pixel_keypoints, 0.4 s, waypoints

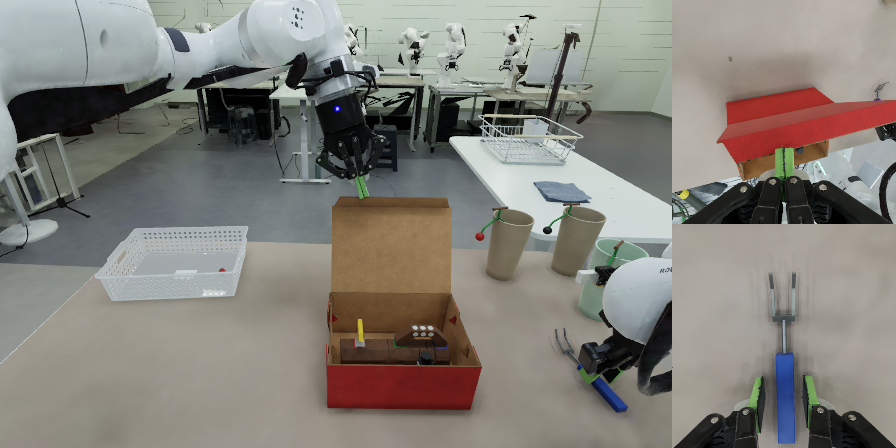R 445 253 634, -6 74 68, 99 -5 14, 36. L 47 -61 669, 30 91 30, 95 -26 -15, 1. Camera 540, 1 -88 -47

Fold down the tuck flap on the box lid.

R800669509744727508772721507 L507373454530465491522469490
